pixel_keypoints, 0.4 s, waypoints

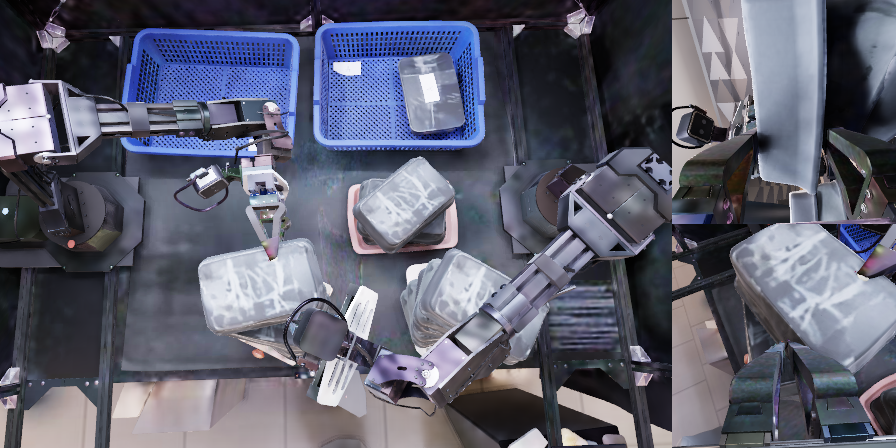R -59 138 650, -76 -19 62, 38 -90 19, 0. L -91 46 677, 5 98 -20, 0 20 98, 49. Camera 952, 1 -20 -98

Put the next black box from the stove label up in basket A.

R524694503454657503460637503 L436428498440548468438543531
